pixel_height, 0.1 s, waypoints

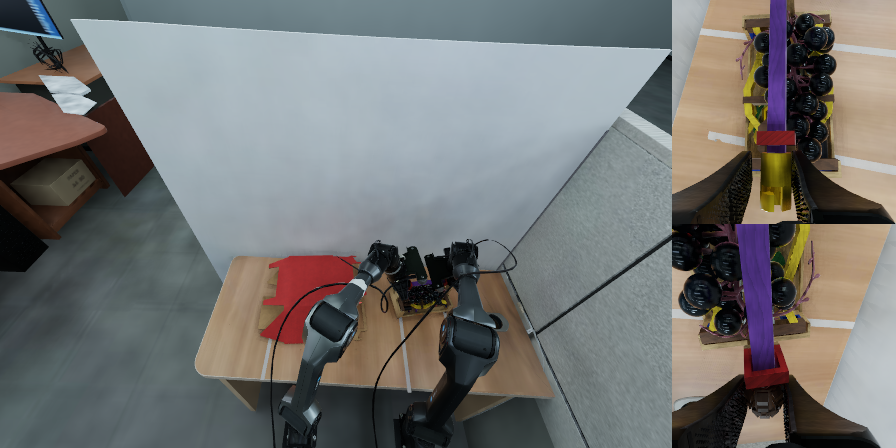R 406 780 496, 22 95 22, -10 -20 97, 24. L 244 780 478, 44 89 13, 14 8 -99, 28. Camera 924, 2 72 69, 100 -3 0

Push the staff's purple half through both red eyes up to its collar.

R452280146500500500476 L403284148501502501499
